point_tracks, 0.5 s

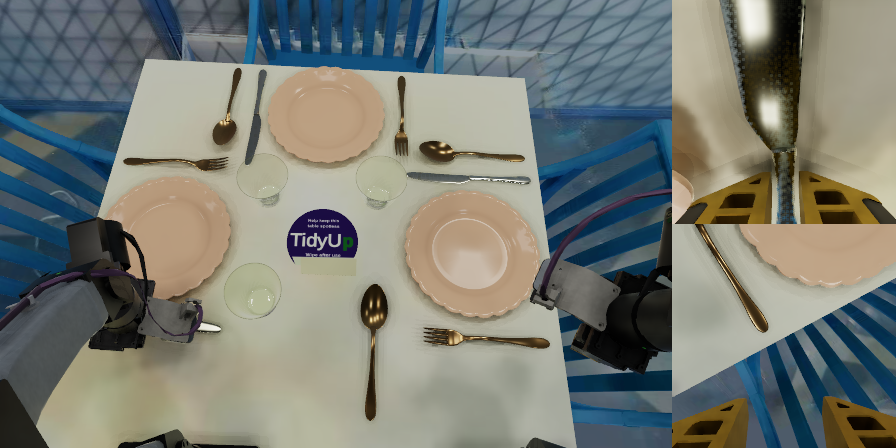R 316 122 531, 6 23 97, 48 -86 17, 34. L -320 155 675, -27 36 89, -7 92 -39, 9. Camera 698, 0 -38 -92
0: (654.7, 321.1, 0.415)
1: (582.2, 341.5, 0.527)
2: (598.4, 302.4, 0.536)
10: (118.7, 308.4, 0.567)
11: (130.8, 331.7, 0.669)
12: (135.4, 313.1, 0.680)

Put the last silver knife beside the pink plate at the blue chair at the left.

0: (654.7, 321.2, 0.414)
1: (582.1, 341.4, 0.527)
2: (598.2, 302.4, 0.536)
10: (117.4, 307.2, 0.568)
11: (128.5, 327.0, 0.671)
12: (131.7, 314.3, 0.679)
